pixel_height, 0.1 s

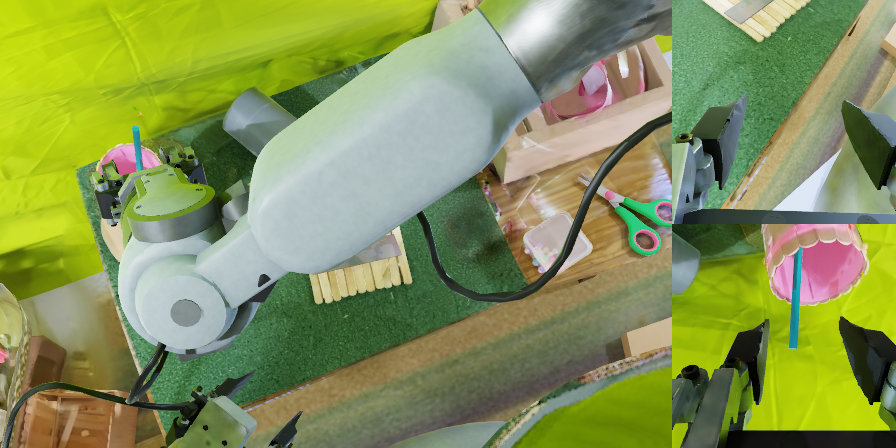R -189 787 321, -32 74 59, -93 -14 -34, 44. L -62 873 108, 45 67 59, 79 0 -61, 59. Camera 943, 0 95 31, 100 0 0

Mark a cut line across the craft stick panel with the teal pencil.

R137162180500499500501 L272397070500500500501
